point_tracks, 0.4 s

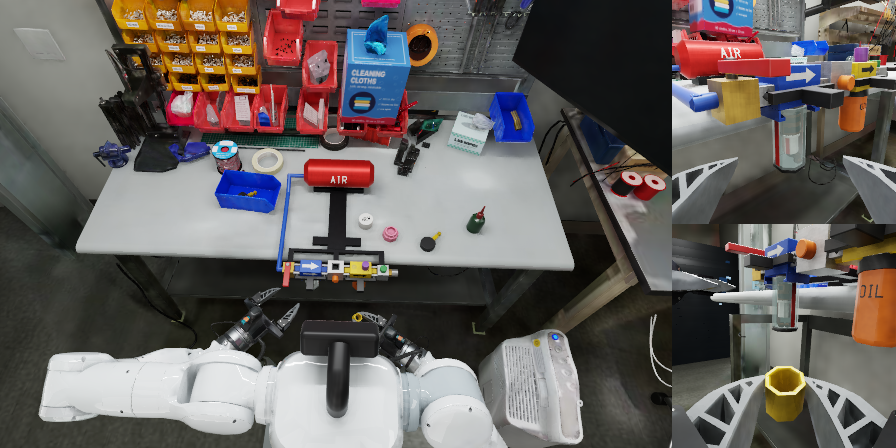R 66 281 1188, -80 -51 33, 60 -66 45, 23. L -139 215 1155, 67 -56 49, 74 57 -36, 70. Camera 1061, 1 -56 -83
0: (392.0, 342.3, 1.148)
1: (354.0, 323.6, 1.178)
2: (362.3, 312.6, 1.197)
10: (256.6, 326.3, 1.096)
11: (299.2, 307.9, 1.139)
12: (277.6, 288.2, 1.171)

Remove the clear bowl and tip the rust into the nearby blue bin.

0: (391.9, 342.1, 1.147)
1: (356.0, 320.4, 1.182)
2: (359.9, 315.2, 1.191)
10: (265.1, 326.2, 1.124)
11: (305.9, 306.5, 1.163)
12: (284.0, 287.9, 1.196)
